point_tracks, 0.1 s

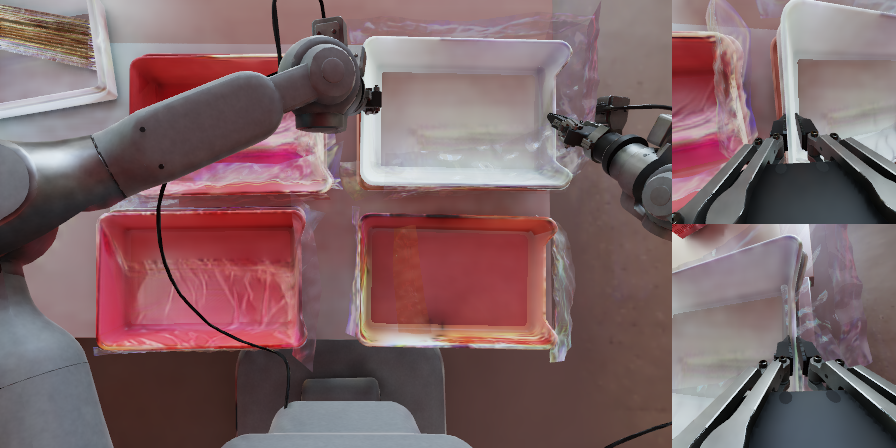R 406 -198 852, -20 -52 83, 97 2 25, 12. L 50 -203 819, 24 -9 97, 97 0 -24, 12. Camera 933, 0 -4 -100
0: (597.2, 141.5, 0.752)
1: (546.6, 117.0, 0.848)
2: (561.0, 118.4, 0.856)
10: (350.2, 98.9, 0.703)
11: (372.9, 110.1, 0.816)
12: (355.1, 111.1, 0.823)

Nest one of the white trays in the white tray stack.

0: (602.7, 145.2, 0.740)
1: (545.3, 119.4, 0.833)
2: (570.7, 121.8, 0.847)
10: (348.6, 100.8, 0.693)
11: (378.8, 111.5, 0.802)
12: (348.0, 113.2, 0.815)
